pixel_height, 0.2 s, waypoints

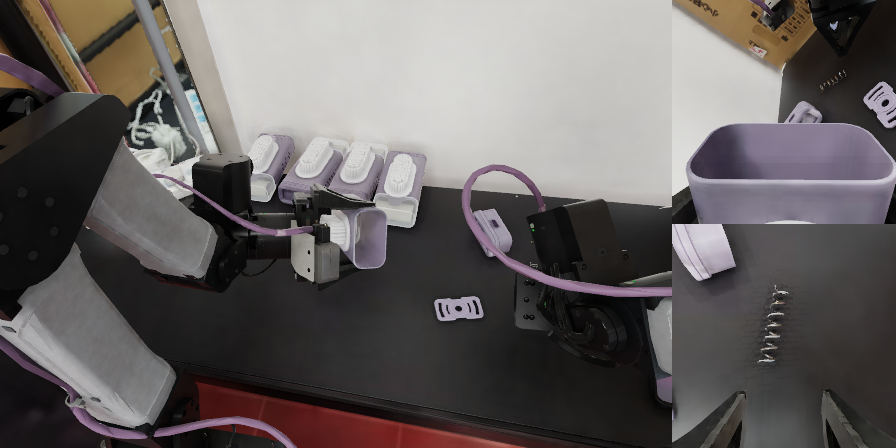R 237 506 298, 19 79 58, 98 -10 -19, 38. L 1 430 354, 98 18 11, -8 80 -60, 72. Camera 562, -6 75 65, 100 8 0

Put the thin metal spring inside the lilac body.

R546286062512513503501 L363237128497501500459
